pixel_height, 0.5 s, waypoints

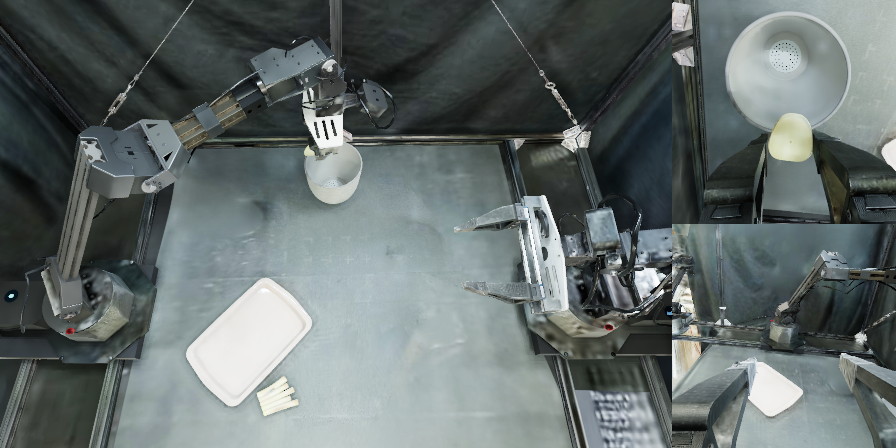R 169 493 187, -100 -5 -5, -4 -11 99, 65. L -39 653 476, -3 100 -1, 20 0 -98, 33. Camera 821, 0 90 43, 100 0 0

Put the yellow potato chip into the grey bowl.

R466256329500500500500 L330145183501491497494
